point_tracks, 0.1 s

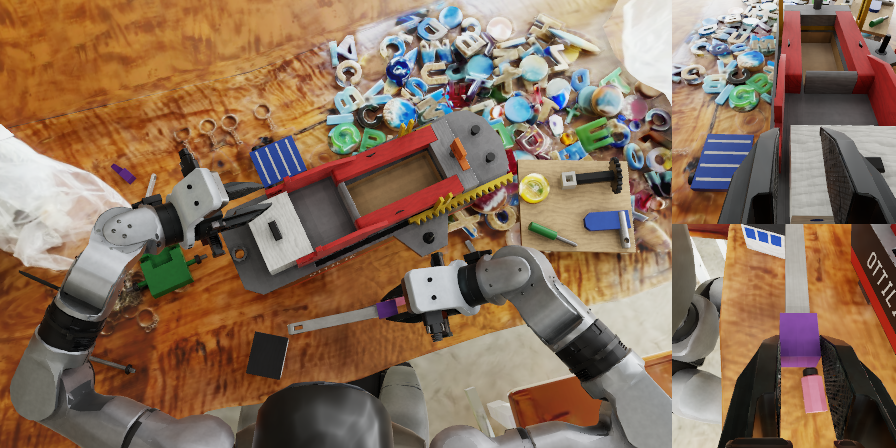R 72 108 755, -78 30 55, -19 -95 25, 20. L -93 -33 733, 83 -28 48, 42 89 -20, 21. Camera 846, 0 -23 -97
0: (478.2, 285.7, 0.689)
1: (395.9, 323.8, 0.750)
2: (389.4, 293.2, 0.760)
10: (167.1, 224.7, 0.676)
11: (267.3, 211.8, 0.729)
12: (254.5, 183.0, 0.737)

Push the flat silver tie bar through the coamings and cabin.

0: (475.4, 280.4, 0.674)
1: (390.0, 309.3, 0.740)
2: (387.3, 293.6, 0.745)
10: (167.1, 224.6, 0.676)
11: (267.3, 212.0, 0.729)
12: (254.4, 182.9, 0.737)
